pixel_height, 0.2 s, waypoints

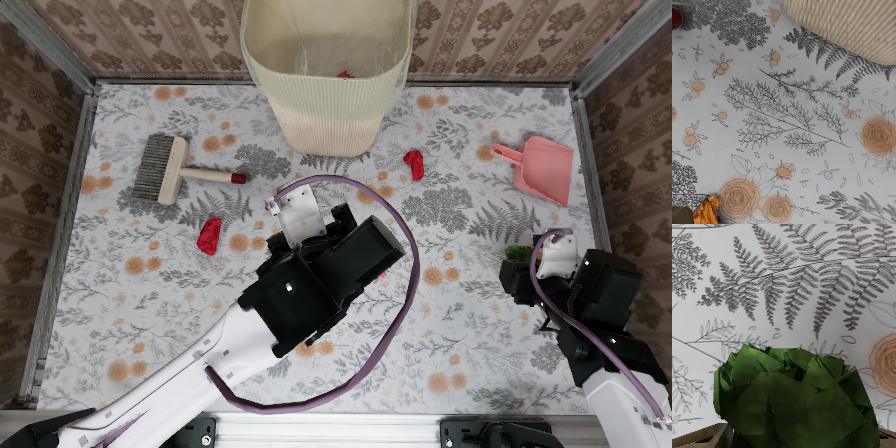R 340 666 96, -1 81 59, 100 0 2, 40. L -37 546 142, -13 74 66, 91 -17 37, 70. Camera 750, 0 97 25, 100 0 0

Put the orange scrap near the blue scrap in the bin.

R514245142511500502460 L303261124476475508499
